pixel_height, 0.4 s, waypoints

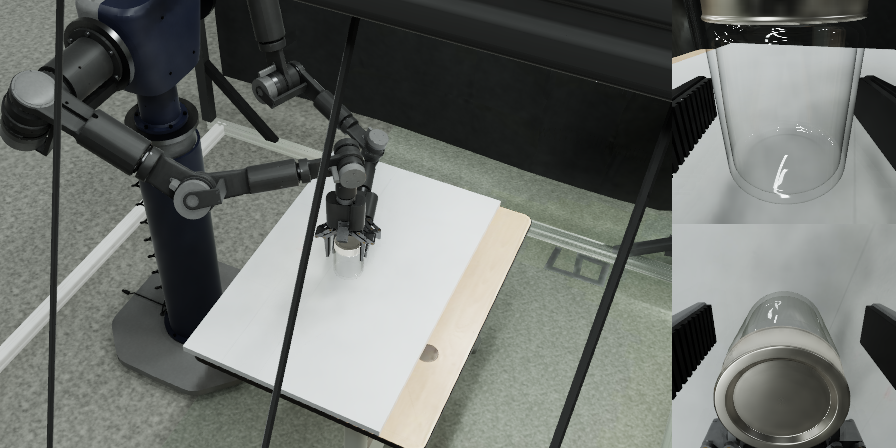R 22 1496 1385, 0 100 0, -99 0 17, 75. L 34 1536 1435, -17 8 -98, -99 1 17, 71. Camera 1587, 0 71 71, 100 0 0

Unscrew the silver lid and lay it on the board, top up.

R349245089500500500500 L350253049501500500460
